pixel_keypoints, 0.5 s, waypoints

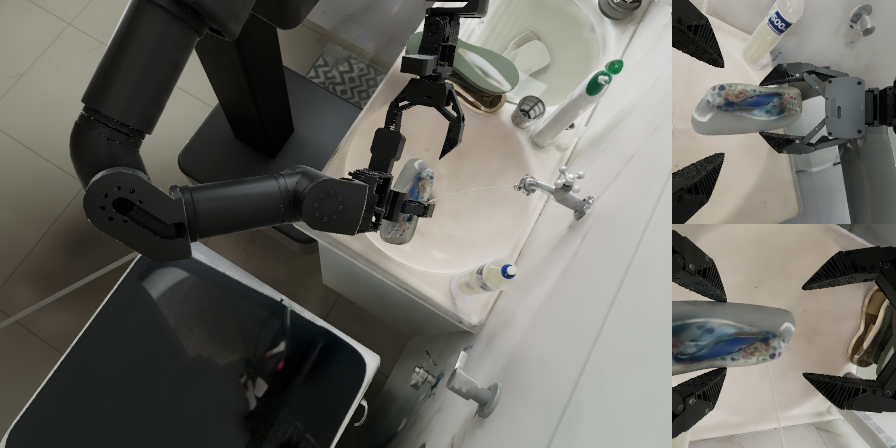R 150 -50 950, 45 -6 89, 86 30 -42, 79. L 166 -127 935, -13 92 36, -86 -29 42, 95. Camera 996, 1 -26 -96

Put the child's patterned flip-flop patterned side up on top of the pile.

R551466499553456496590472503 L585369521552443521600462527
